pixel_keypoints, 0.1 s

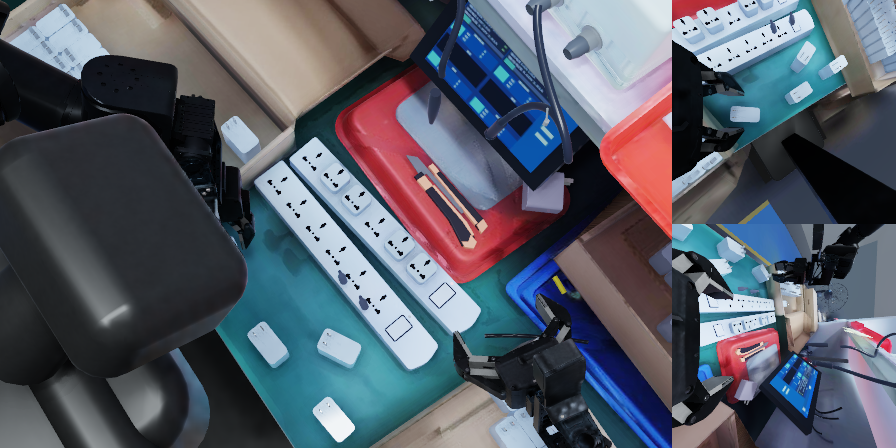R 193 106 1042, -38 -71 59, 91 -39 11, 107. L -155 20 1136, 4 58 81, -100 8 -1, 52. Camera 1200, 0 -27 -96

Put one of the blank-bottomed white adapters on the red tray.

R704746500609658500699597500 L373450500358531501414527501
